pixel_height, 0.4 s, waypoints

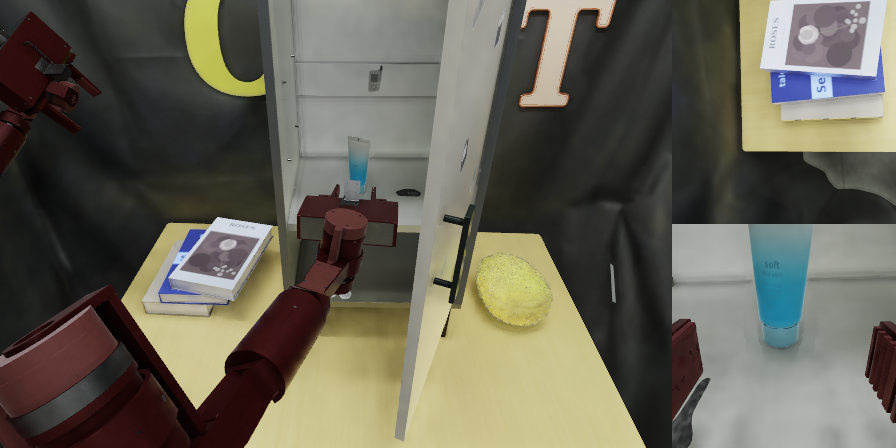R 35 475 762, 13 16 98, 99 1 -13, 61. L -491 349 874, 49 83 26, -11 36 -93, 92. Camera 850, 0 58 81, 100 0 0

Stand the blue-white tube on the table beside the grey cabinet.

R359173359508499499501
